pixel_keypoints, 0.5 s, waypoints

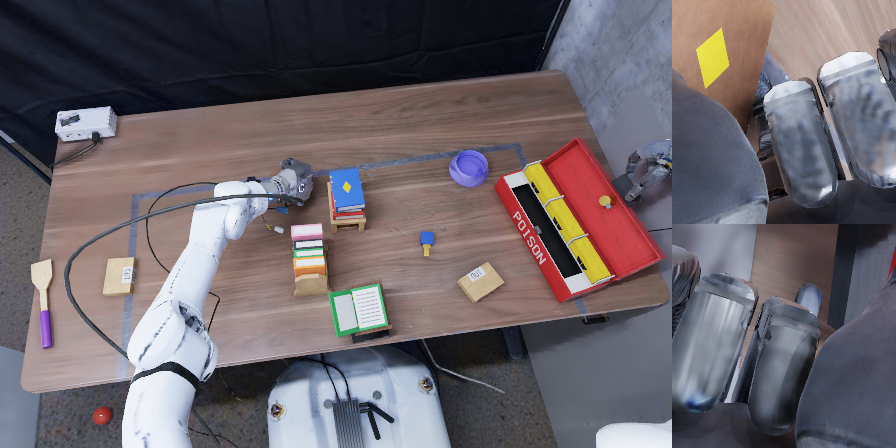R 668 -80 1023, 8 67 74, -43 69 -58, 54, tips -57 -134 241, -55 -199 241, -25 -147 137, -3 -149 134, 15 -155 126. L -128 -108 1179, -37 -40 84, 89 -42 19, 63, tips -79 131 229, -82 209 228, -35 153 129, -16 156 127, 5 164 120. Camera 1038, 0 -44 -90

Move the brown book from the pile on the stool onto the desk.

R819384500796430502794464498t500500500 L465462501458432497444442504t500500500i500500500
